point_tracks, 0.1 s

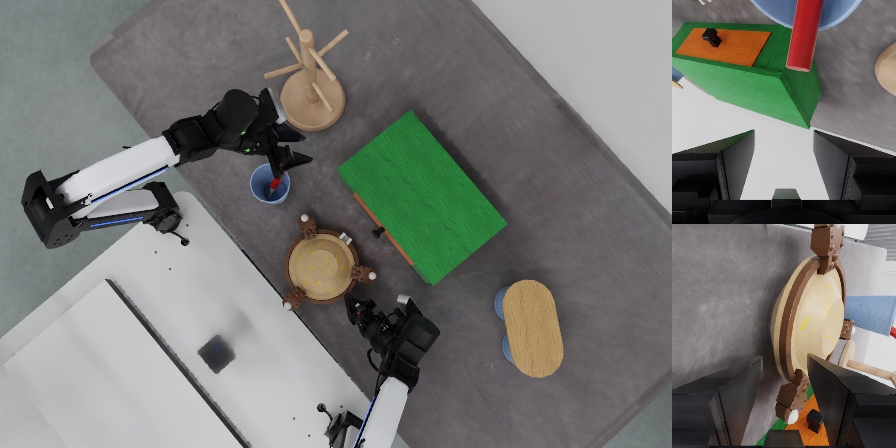R 34 164 1219, -52 -54 66, -37 -55 -75, 40. L -64 -146 1130, 81 7 58, -29 -81 50, 51. Camera 1286, 0 -11 -99
0: (385.6, 341.3, 1.140)
1: (357.5, 308.7, 1.241)
2: (347.4, 295.9, 1.197)
10: (247.0, 138.7, 1.060)
11: (298.1, 135.1, 1.148)
12: (307.5, 162.4, 1.112)

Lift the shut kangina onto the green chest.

0: (382.1, 336.6, 1.148)
1: (354.6, 304.6, 1.249)
2: (344.4, 291.8, 1.204)
10: (247.1, 138.7, 1.060)
11: (298.2, 135.2, 1.148)
12: (307.5, 162.2, 1.113)
